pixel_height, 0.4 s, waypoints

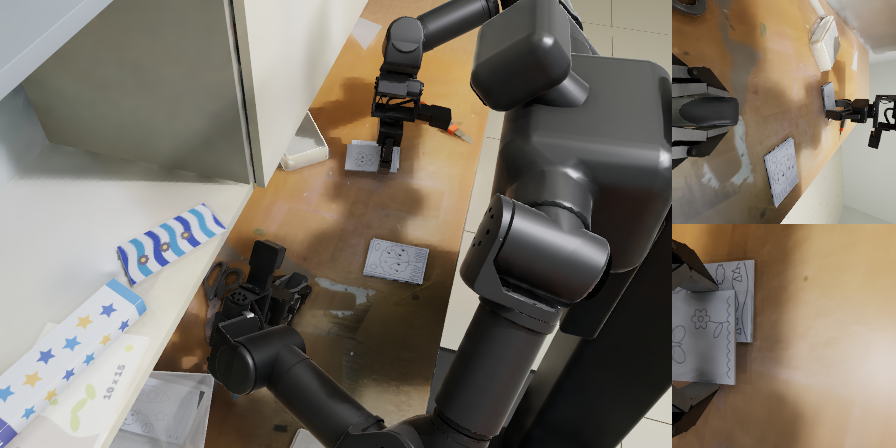R 116 939 1058, -10 99 0, -8 -1 -100, 92. L -77 911 666, 39 54 74, 88 0 -47, 33. Camera 962, 0 74 67, 100 0 0

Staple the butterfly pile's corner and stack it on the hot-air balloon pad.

R385154016501501501489 L294287050500500500478
